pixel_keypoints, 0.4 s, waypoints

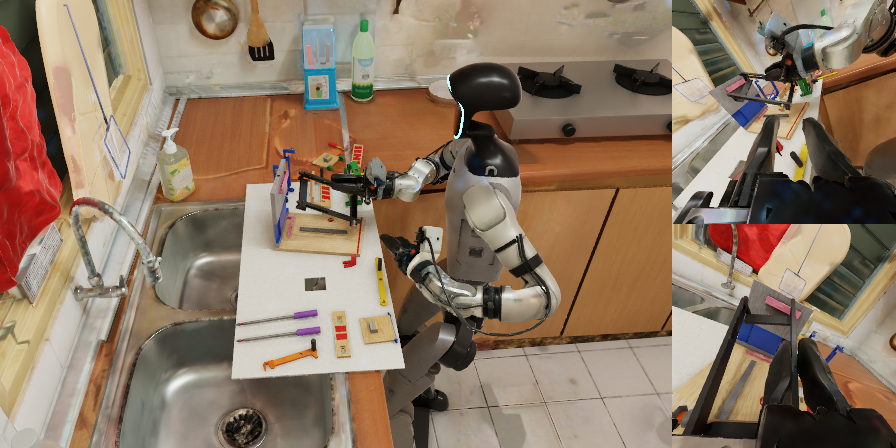R 2 -94 1343, -100 -5 -3, 3 -89 46, 6. L 123 33 1239, -45 -53 72, 81 11 58, 25. Camera 919, 0 -77 -64

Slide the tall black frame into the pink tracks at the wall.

R551437497502432483502421478 L576563504559518507547509511
